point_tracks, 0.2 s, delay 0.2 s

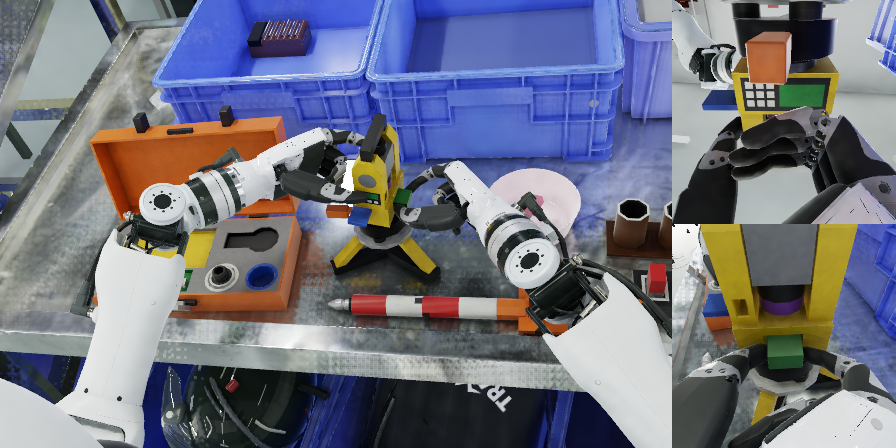R 82 -28 855, -79 10 60, 36 -73 59, 23, tips 14 102 190, 12 156 200, -3 112 149, -21 118 147, -39 122 154. L 37 -60 838, 89 1 -46, 31 -74 59, 66, tips 73 91 183, 65 181 187, 66 116 142, 83 113 134, 100 129 128. Camera 721, -19 -66 -72
0: (494.6, 188.1, 0.783)
1: (397.8, 213.3, 0.843)
2: (408.4, 188.4, 0.868)
3: (0.014, 0.102, 0.190)
4: (0.012, 0.156, 0.200)
5: (-0.003, 0.112, 0.149)
6: (-0.021, 0.118, 0.147)
7: (-0.039, 0.122, 0.154)
10: (281.3, 175.5, 0.893)
11: (377.2, 149.2, 0.864)
12: (356.5, 199.5, 0.813)
13: (0.073, 0.091, 0.183)
14: (0.065, 0.181, 0.187)
15: (0.066, 0.116, 0.142)
16: (0.083, 0.113, 0.134)
17: (0.100, 0.129, 0.128)

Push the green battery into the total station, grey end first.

0: (500.4, 188.1, 0.781)
1: (406.0, 207.0, 0.847)
2: (410.8, 195.4, 0.859)
10: (281.5, 176.8, 0.894)
11: (372.1, 163.6, 0.851)
12: (362.3, 187.0, 0.827)
